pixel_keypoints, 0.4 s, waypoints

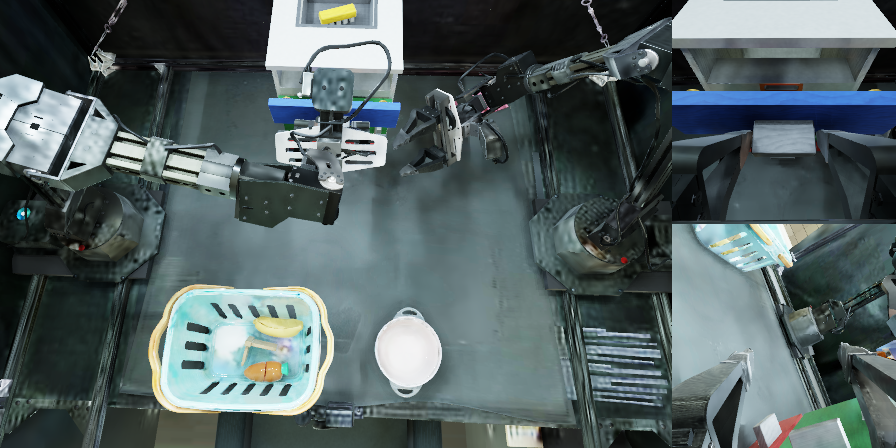R 116 -117 712, -79 59 -15, -32 -61 -73, 60. L -3 -155 627, 5 -61 79, 100 5 -3, 50. Camera 777, -1 -34 -94

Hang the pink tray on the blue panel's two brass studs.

R616359532568428515558366538 L493409500507354501489353499
